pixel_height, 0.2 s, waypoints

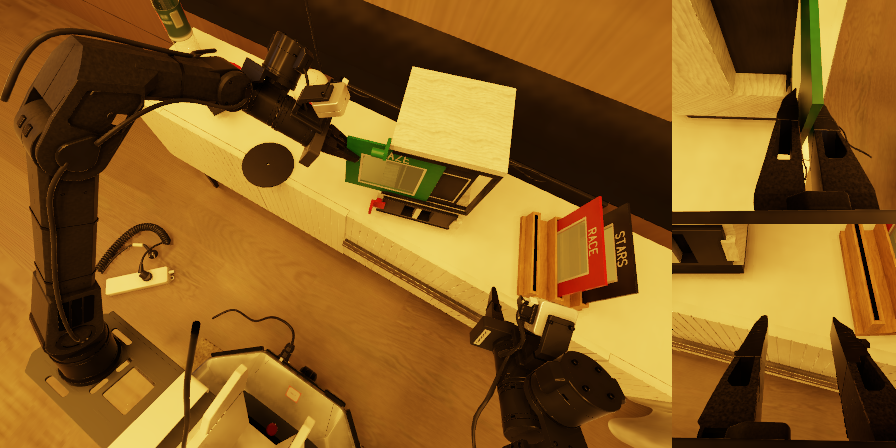R 271 502 74, 28 47 84, 95 0 -31, 36. L 32 455 317, 85 46 -26, -28 -1 -96, 4. Camera 919, 0 92 38, 100 0 0

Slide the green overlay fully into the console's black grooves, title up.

R505306407496500501501 L372160464500500500496
